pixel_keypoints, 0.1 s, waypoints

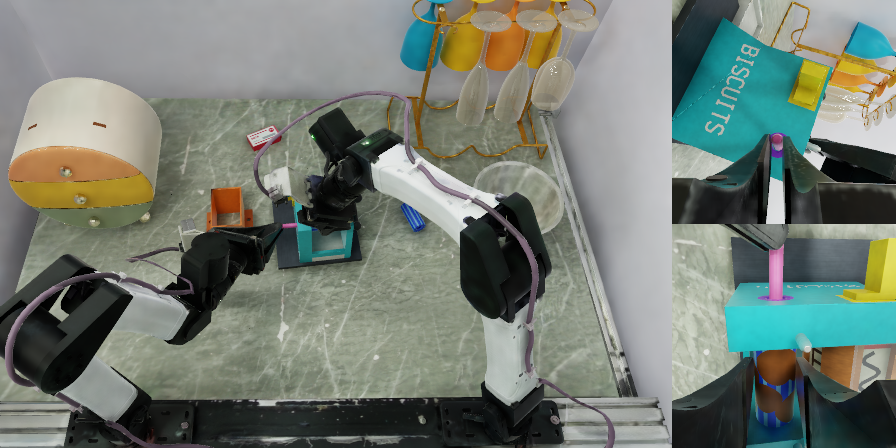R -26 -4 990, -53 43 73, -15 -90 41, 28. L -115 9 983, 33 -59 74, -1 -78 -63, 7. Camera 960, 3 -52 -85

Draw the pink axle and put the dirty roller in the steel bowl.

R523452499487505506485490494 L396578501425505503427518499
